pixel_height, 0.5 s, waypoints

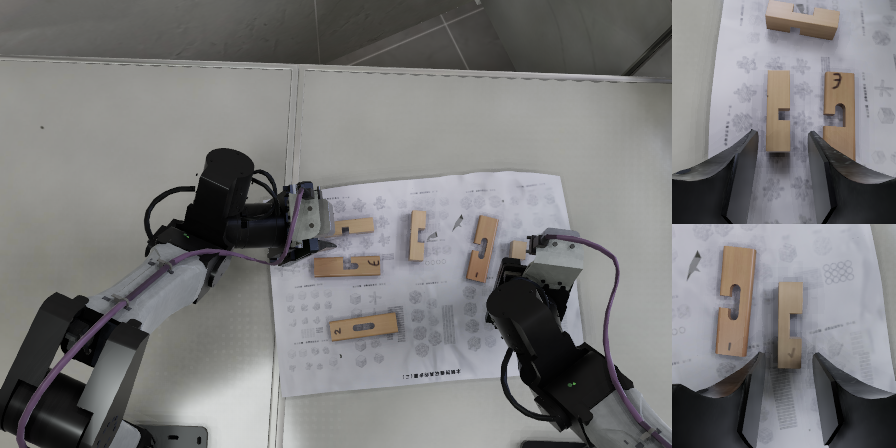R 246 995 84, 8 71 70, 99 1 -13, 39. L -11 995 161, 90 43 9, 10 -1 -99, 40. Camera 1028, 0 99 17, 100 0 0

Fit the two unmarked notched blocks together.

R517285030499501498501 L326229029500500500499
